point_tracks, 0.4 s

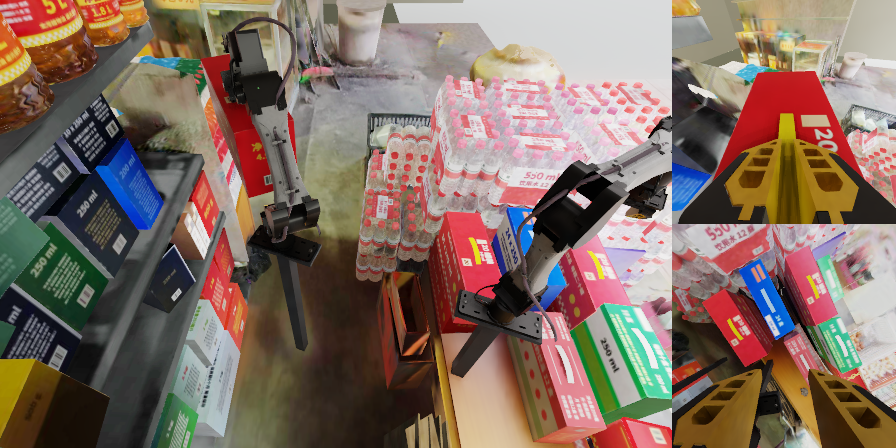R 660 -39 829, 16 42 89, 85 40 -34, 45. L -224 -339 836, -39 -40 83, 91 -30 29, 10. Camera 1250, 0 -66 -75
0: (649.0, 180.4, 0.722)
1: (601.5, 202.4, 0.840)
2: (632.7, 213.0, 0.818)
10: (251.1, 84.8, 0.736)
11: (247.6, 79.7, 0.840)
12: (235.2, 82.0, 0.831)

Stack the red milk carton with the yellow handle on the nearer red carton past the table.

0: (648.8, 180.4, 0.722)
1: (601.4, 202.4, 0.840)
2: (632.5, 213.0, 0.818)
10: (261.6, 68.5, 0.769)
11: (269.3, 66.1, 0.877)
12: (261.2, 66.8, 0.875)
